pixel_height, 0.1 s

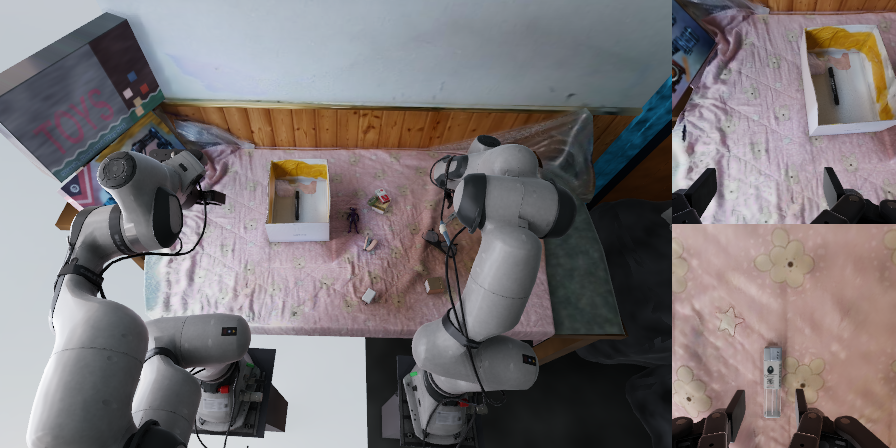R 459 1096 782, 0 100 0, 69 -1 -73, 46. L -345 759 563, 5 88 47, 100 -4 -5, 89. Camera 1157, 1 84 55, 100 -1 0

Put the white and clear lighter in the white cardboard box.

R454211048500500500499
